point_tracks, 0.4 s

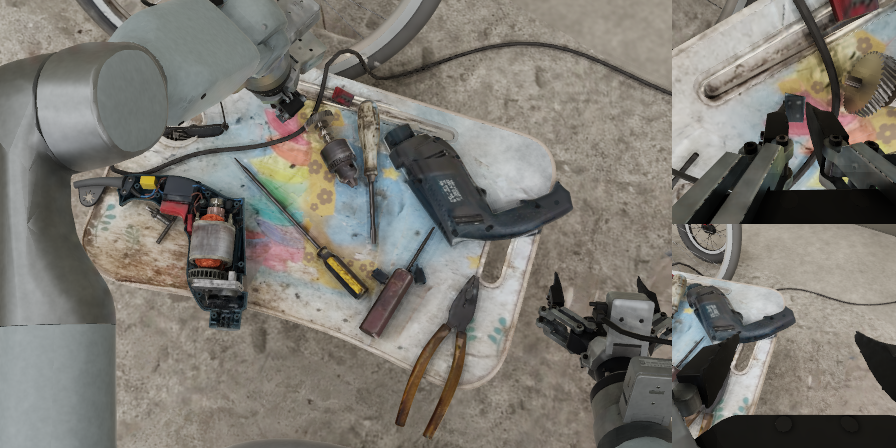R 302 61 1071, 6 -62 78, 100 7 -2, 92. L -71 -160 1309, 9 19 98, 70 69 -20, 16. Camera 1223, 0 -28 -96
0: (614.8, 352.4, 0.977)
1: (548.3, 273.1, 1.072)
2: (645.5, 280.1, 1.069)
10: (272.2, 82.8, 1.191)
11: (294.6, 119.6, 1.305)
12: (277.3, 102.9, 1.312)

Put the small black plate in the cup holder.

10: (270.6, 82.0, 1.186)
11: (289.5, 115.2, 1.302)
12: (279.7, 105.8, 1.305)
